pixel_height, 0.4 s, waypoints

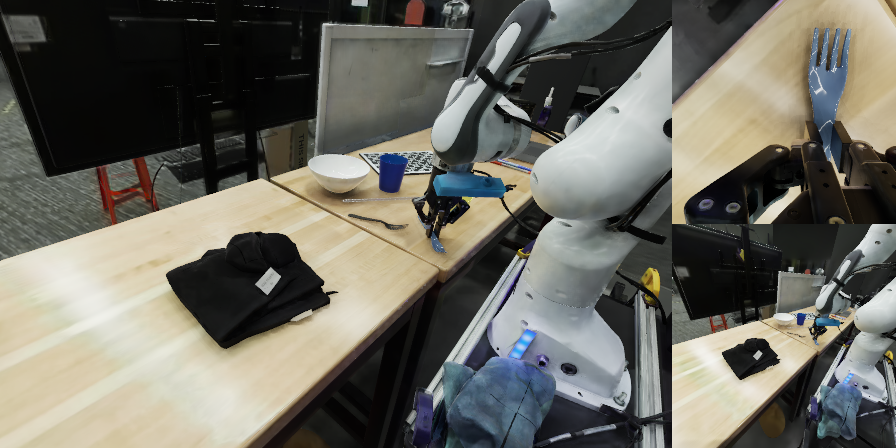R 265 440 717, -1 100 -1, -100 -1 -8, 15. Camera 458, 4 52 85, 100 -7 0

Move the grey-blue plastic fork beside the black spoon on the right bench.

R435233017501499499485
